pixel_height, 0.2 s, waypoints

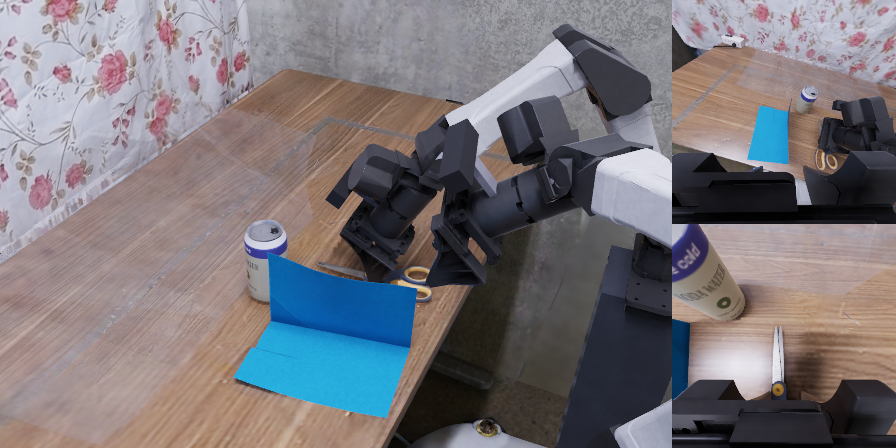R 73 717 888, -44 87 23, 40 -5 92, 46. L 128 531 675, -76 59 27, 22 -16 96, 61. Camera 732, 0 57 82, 100 0 0

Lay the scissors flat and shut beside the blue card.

R398252066496497499501 L439262201500500500499
